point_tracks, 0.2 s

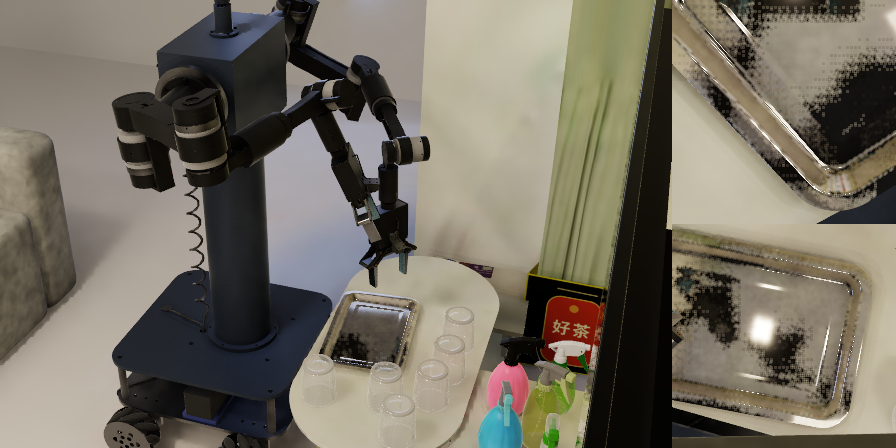R 91 13 2088, 40 79 46, -3 51 -86, 84. L 130 138 2312, 3 88 48, -80 31 -52, 84. Base. Camera 1408, 0 -86 -51
0: (355.5, 186.4, 2.033)
1: (376.1, 217.9, 2.133)
2: (376.4, 241.9, 2.043)
10: (388.3, 237.5, 2.254)
11: (372.1, 286.6, 2.285)
12: (404.2, 272.2, 2.339)
base: (0.000, 0.000, 0.000)

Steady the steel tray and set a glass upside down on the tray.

0: (357.6, 207.3, 2.015)
1: (377.5, 238.2, 2.115)
2: (378.3, 263.3, 2.026)
10: (382.7, 234.6, 2.267)
11: (370.4, 285.3, 2.290)
12: (398.5, 268.6, 2.354)
